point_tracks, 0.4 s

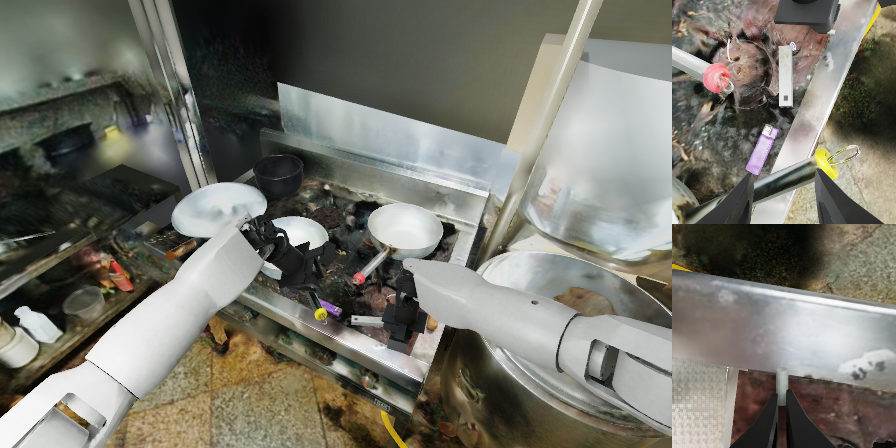R 165 305 855, -4 87 49, -94 -20 29, 5. L -42 139 783, 56 57 59, -8 75 -65, 38. Base. Camera 790, -1 -77 -63
0: (406.7, 307.2, 0.797)
1: (405.1, 343.7, 0.852)
2: (395.4, 340.7, 0.859)
10: (285.0, 256.7, 0.712)
11: (316.9, 293.8, 0.764)
12: (319.7, 272.4, 0.802)
base: (0.000, 0.000, 0.000)

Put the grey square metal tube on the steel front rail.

0: (408.4, 299.4, 0.789)
1: (403.1, 338.4, 0.839)
2: (395.6, 335.2, 0.846)
10: (285.0, 256.7, 0.712)
11: (317.0, 294.0, 0.764)
12: (319.8, 272.2, 0.802)
